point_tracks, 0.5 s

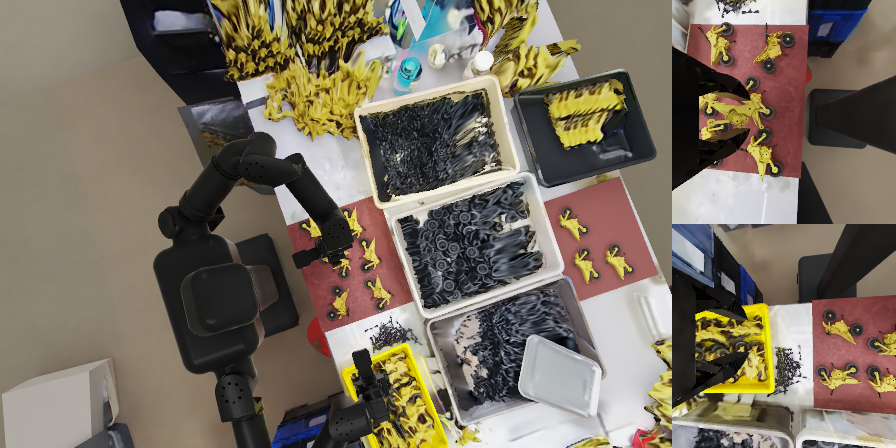R 105 477 1327, 0 9 100, 95 -32 3, 57. L -15 98 1429, -4 17 98, -37 -92 15, 50. Camera 1511, 0 -9 -100
0: (373.2, 388.4, 1.207)
1: (358.0, 380.9, 1.326)
2: (381.5, 372.8, 1.328)
10: (332.8, 249.0, 1.311)
11: (327.6, 243.5, 1.434)
12: (335.3, 262.8, 1.424)

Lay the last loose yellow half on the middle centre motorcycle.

0: (373.2, 388.4, 1.208)
1: (357.8, 381.0, 1.326)
2: (381.6, 372.8, 1.328)
10: (332.7, 263.4, 1.309)
11: (326.5, 263.8, 1.430)
12: (338.0, 276.7, 1.419)
